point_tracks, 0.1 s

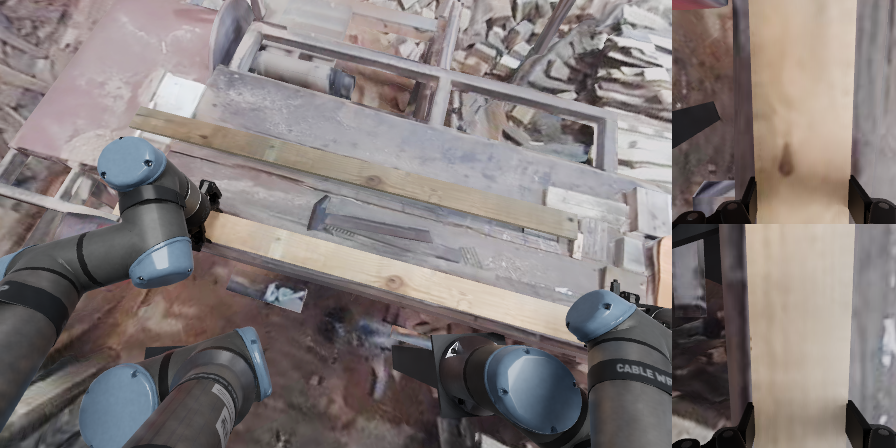R 530 219 681, -1 27 96, 26 -93 27, 67. L -273 5 725, -2 27 96, 26 -93 27, 67. Camera 750, 3 -33 -94
0: (643.7, 331.8, 0.566)
1: (590.0, 350.9, 0.670)
2: (592.3, 308.6, 0.693)
10: (189.8, 209.1, 0.610)
11: (219.2, 208.3, 0.737)
12: (205.1, 244.7, 0.714)

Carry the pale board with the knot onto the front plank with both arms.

0: (643.7, 331.8, 0.566)
1: (590.2, 347.4, 0.672)
2: (592.0, 312.1, 0.691)
10: (189.8, 209.2, 0.610)
11: (218.0, 211.4, 0.735)
12: (206.2, 241.8, 0.716)
